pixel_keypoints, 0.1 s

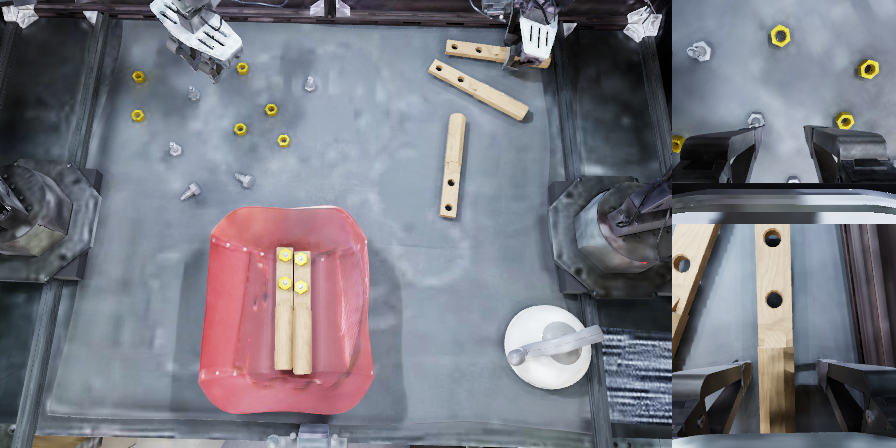R 319 -319 960, -25 24 94, 18 -94 29, 52. L -216 -254 862, -1 32 95, 79 58 -19, 32. Camera 831, 0 -30 -95

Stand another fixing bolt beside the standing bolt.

R710191505668273505671229504 L334202506371281508340267503
